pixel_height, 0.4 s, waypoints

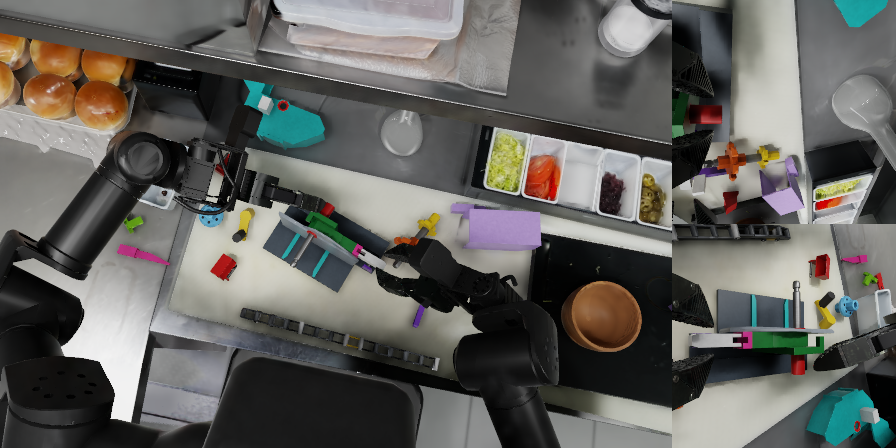R 89 982 168, -58 73 35, 52 0 86, 27. L -38 993 283, 73 68 -2, 63 -68 -37, 32. Camera 1110, 0 97 24, 100 0 0

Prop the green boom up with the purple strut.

R388265133500500500511 L313203121501499500500
